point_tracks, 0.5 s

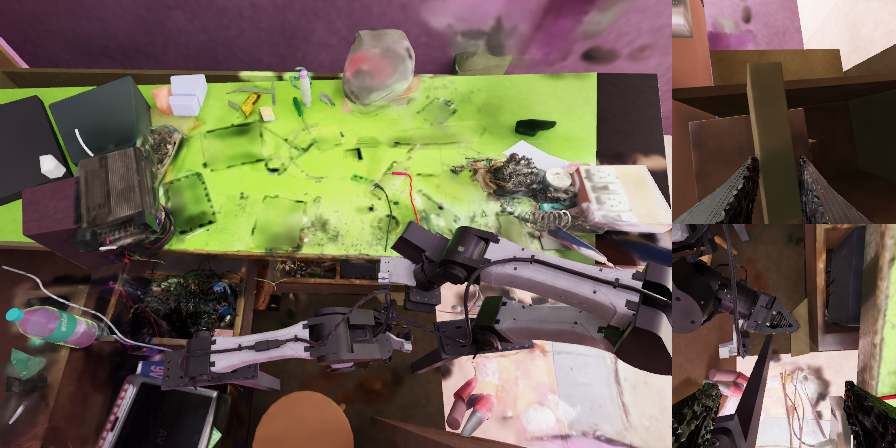R 163 145 782, -19 42 89, 10 -89 44, 80. L 156 232 999, 52 -57 63, -16 66 73, 28. Camera 839, -2 -46 -89
0: (432.3, 273.0, 0.675)
1: (408.9, 311.1, 0.760)
2: (409.2, 267.5, 0.804)
10: (371.6, 338.1, 0.923)
11: (388.5, 309.4, 1.017)
12: (393.1, 301.1, 0.982)

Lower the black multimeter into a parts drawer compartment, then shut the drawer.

0: (432.6, 272.9, 0.675)
1: (409.3, 311.1, 0.759)
2: (409.4, 267.2, 0.803)
10: (371.6, 319.4, 0.944)
11: (388.7, 290.0, 1.028)
12: (390.5, 286.3, 1.013)
